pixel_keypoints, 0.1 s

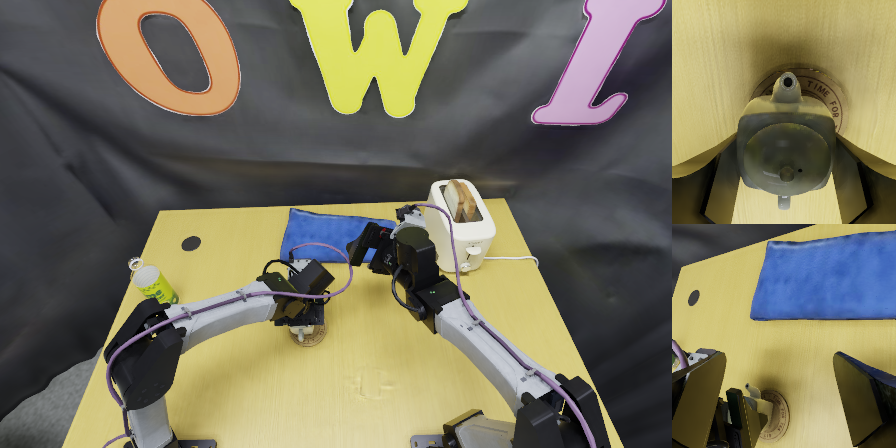R 71 58 809, -37 -44 81, 85 19 49, 87. L -87 240 889, 1 22 98, 100 -3 -1, 66. Camera 885, -2 -65 -76

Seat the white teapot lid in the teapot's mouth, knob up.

R556581500510531498549542502 L464642491478639492460639492
